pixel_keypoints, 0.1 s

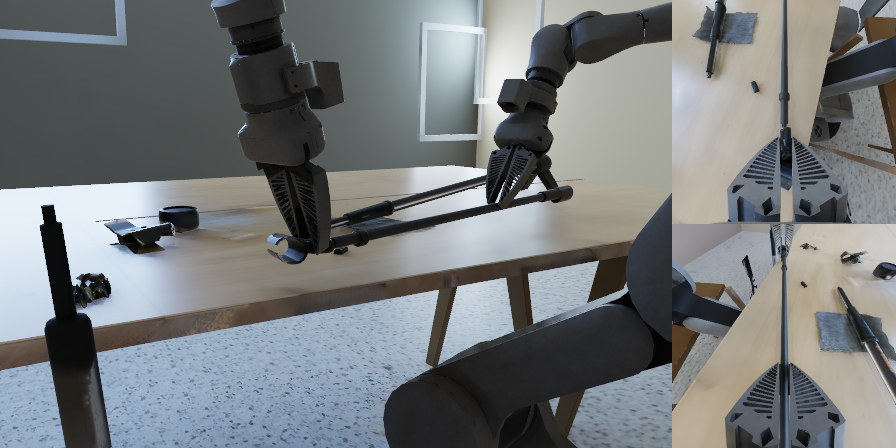R 290 -44 1094, -40 88 -26, -73 -13 68, 14. L -29 19 758, 21 88 42, 73 15 -67, 18. Camera 206, 0 -98 -18

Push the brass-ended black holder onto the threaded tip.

R681383501665467505655466496 L453394503483529511472525496
